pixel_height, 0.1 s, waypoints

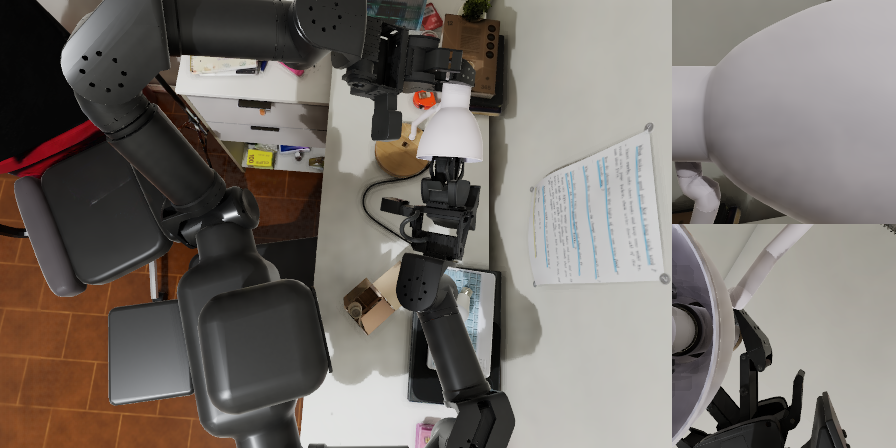R 215 609 286, 8 -32 94, -64 -74 -20, 33. L 226 581 378, 88 48 6, -47 83 30, 50. Camera 916, 0 98 19, 100 0 0

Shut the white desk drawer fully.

R451132308500500500467 L458081335500500501458
